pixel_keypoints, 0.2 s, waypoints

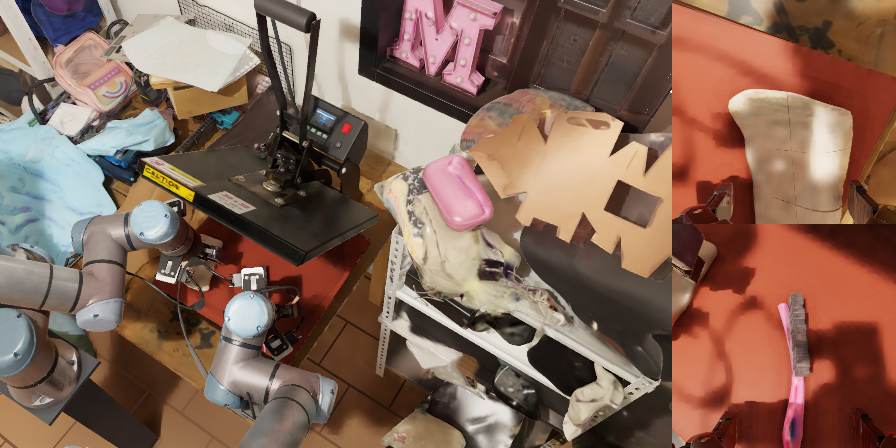R -160 196 1307, -4 15 99, 100 -7 5, 87. L -311 71 1372, 7 25 97, -97 -22 12, 87. Camera 1318, 0 -52 -85

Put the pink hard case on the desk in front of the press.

R422635489401638490453631490 L347529492341538493387555492
